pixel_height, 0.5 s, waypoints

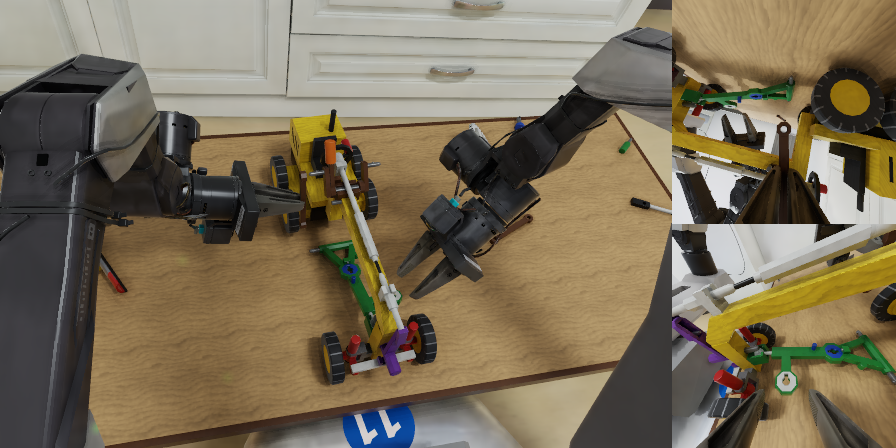R 178 630 360, -62 68 -41, -26 31 91, 41. L 11 583 443, 95 25 21, -27 23 93, 8. Camera 992, 10 81 57, 99 -12 0

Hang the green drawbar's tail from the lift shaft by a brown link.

R394296339500500500501 L294202409500500500492
